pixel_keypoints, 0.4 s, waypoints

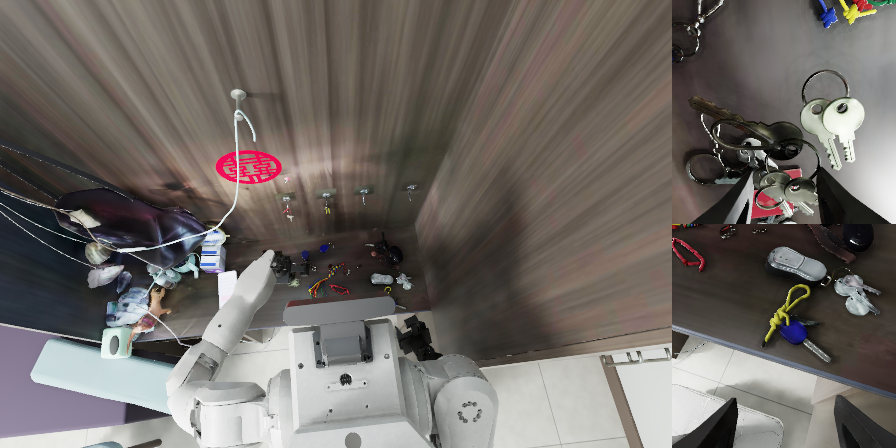R 241 356 1385, -29 -38 88, 92 -37 14, 59. L -193 196 1501, 8 37 92, -3 93 -37, 39. Camera 1520, -1 -38 -93

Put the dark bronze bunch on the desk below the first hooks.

R585685500557659500579643501 L469595479474614483474598478
